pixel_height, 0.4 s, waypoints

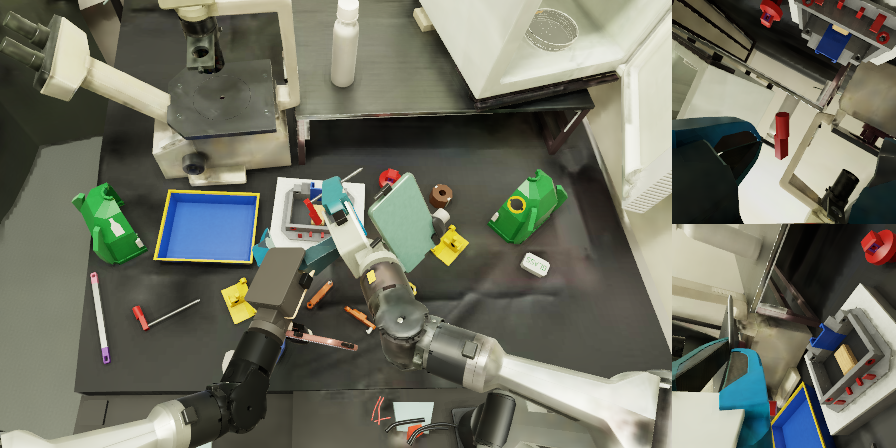R 29 620 380, -19 41 89, 44 85 -30, 4. L -9 655 328, 31 17 93, -85 48 20, 36. Camera 846, 4 89 46, 100 -5 0

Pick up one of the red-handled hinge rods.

R335189227500500500496 L317219186500500499501
